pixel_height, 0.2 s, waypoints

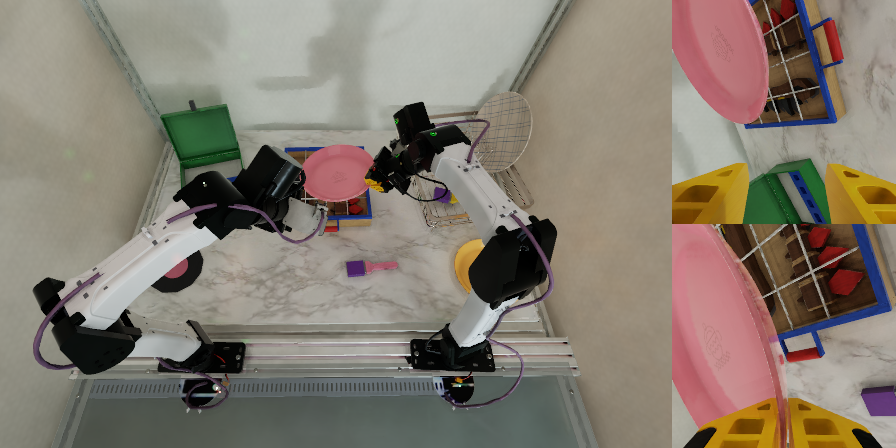R 100 630 491, -50 83 25, 75 56 -35, 3. L -79 566 378, 28 79 55, -28 62 -73, 38. Camera 854, 2 86 51, 100 -2 0

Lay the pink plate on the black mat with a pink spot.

R355188232496494522497 L299203264502500502501
